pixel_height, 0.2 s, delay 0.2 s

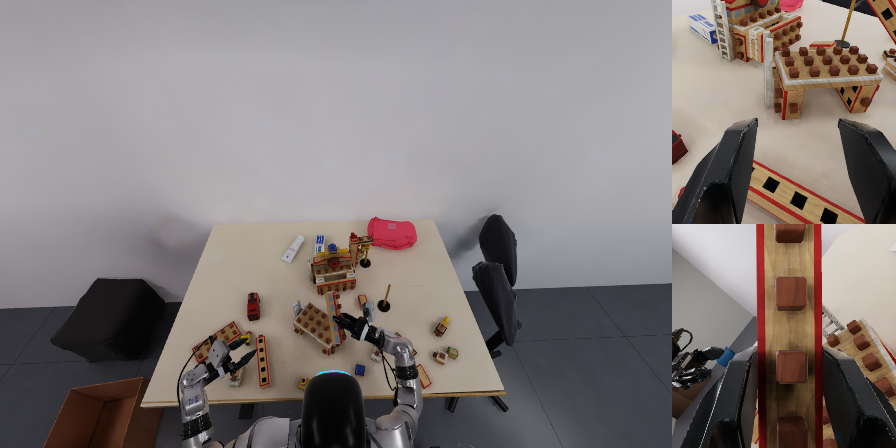R 12 815 377, -88 1 48, 35 70 62, 31. L -262 844 296, 71 23 67, 70 -6 -72, 45. Camera 1004, 0 72 70, 100 -1 0

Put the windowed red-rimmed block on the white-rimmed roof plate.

R332314188502491462469 L245346161503497506501
